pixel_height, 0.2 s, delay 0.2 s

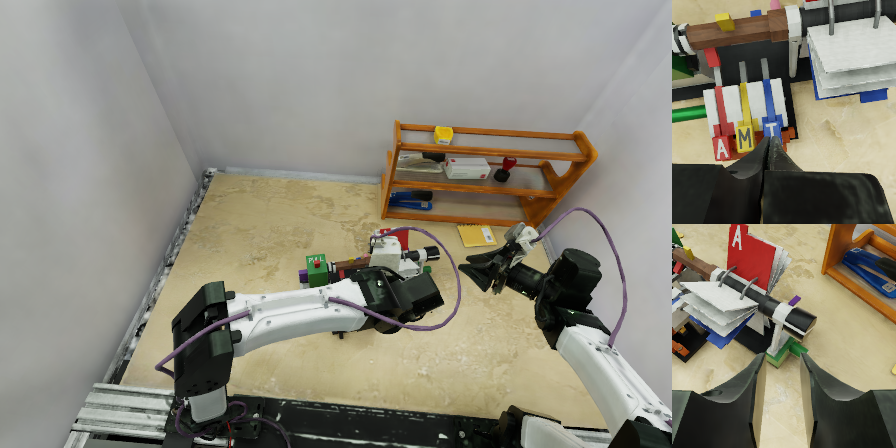R 307 621 381, -69 18 70, 71 0 70, 27. L 92 663 323, 0 67 74, 100 1 -1, 0. Camera 819, 1 79 62, 100 -2 0

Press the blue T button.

R468262198500500500501 L373297139501500499500
